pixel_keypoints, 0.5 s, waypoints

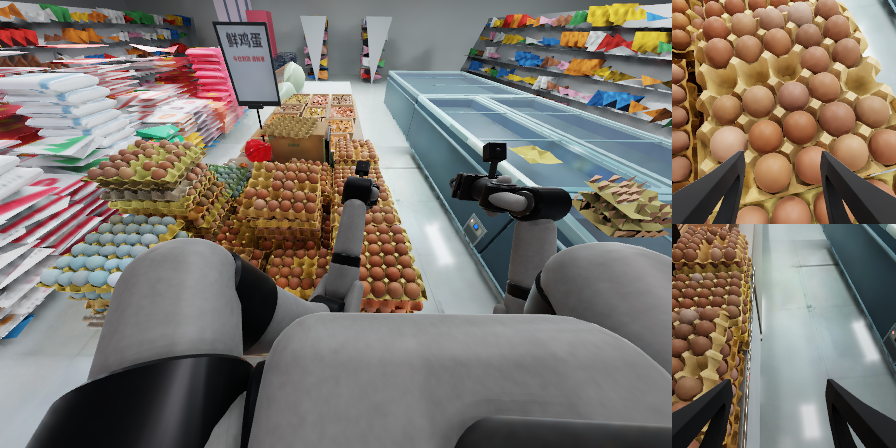R 381 -123 565, 7 -36 93, 100 7 -5, 59. L 85 -93 680, 17 -6 98, 97 16 -15, 48. Base. Camera 738, 1 -70 -72

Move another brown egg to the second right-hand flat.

R653451500610438500641440500 L470432434491436442475433441 B500500500
